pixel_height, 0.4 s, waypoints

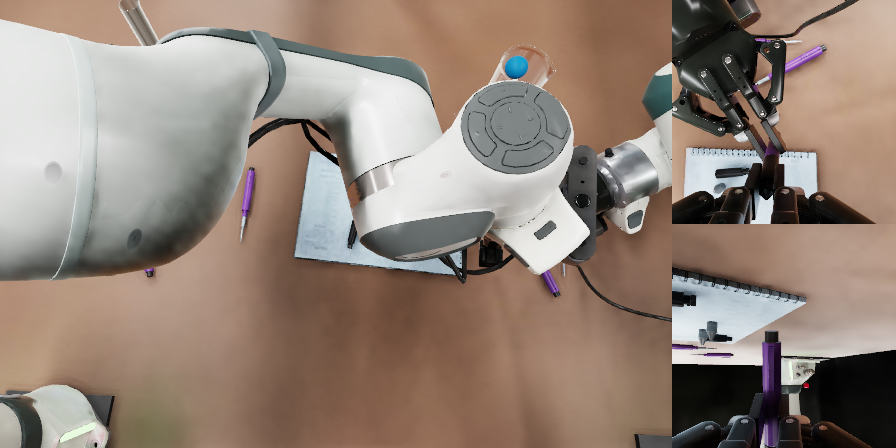R 251 641 210, -88 31 -36, 37 0 -93, 14. L 223 580 199, 29 95 11, -11 15 -98, 13. Camera 748, 0 94 33, 100 0 0

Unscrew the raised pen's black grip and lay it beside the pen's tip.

R494233108500500500486 L490228167475416490487
